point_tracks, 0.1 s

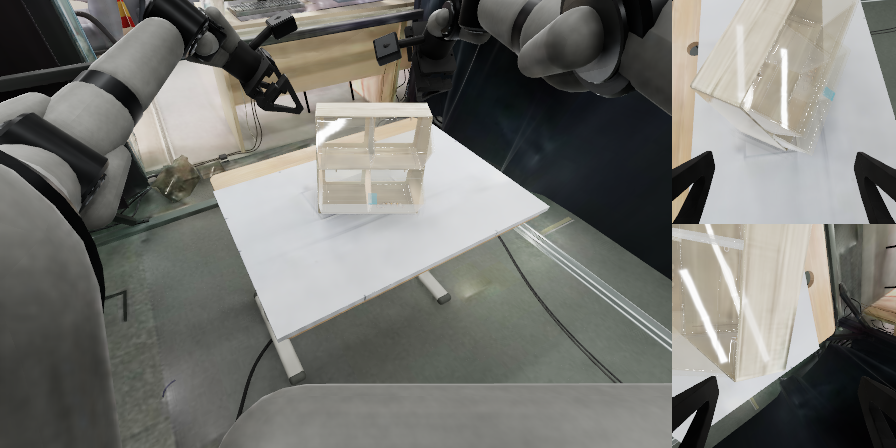R 167 -301 680, -10 19 98, -15 -97 17, 88. L -89 -244 641, 65 29 70, 39 67 -63, 88. Base. Camera 618, 0 -69 -72
0: (441.3, 33.4, 0.563)
1: (422.5, 101.2, 0.671)
2: (412.3, 53.7, 0.689)
10: (236.3, 57.4, 0.556)
11: (298.5, 110.2, 0.607)
12: (281.7, 86.2, 0.675)
base: (0.000, 0.000, 0.000)

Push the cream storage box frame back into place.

0: (441.3, 33.3, 0.563)
1: (422.6, 101.5, 0.671)
2: (412.2, 53.3, 0.689)
10: (236.4, 57.5, 0.556)
11: (298.7, 110.5, 0.606)
12: (281.6, 86.1, 0.676)
base: (-0.010, 0.000, 0.000)
